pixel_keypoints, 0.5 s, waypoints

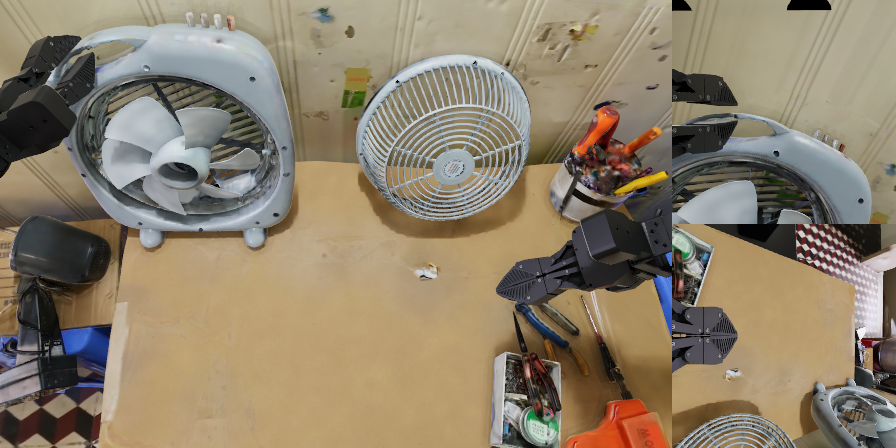R 247 93 712, -58 38 72, -9 -91 41, 0. L -349 -229 672, 13 -76 63, 39 63 68, 20. Camera 907, 0 -42 -91

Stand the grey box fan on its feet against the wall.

R752557500674608500671588500 L160389407228314423201270415
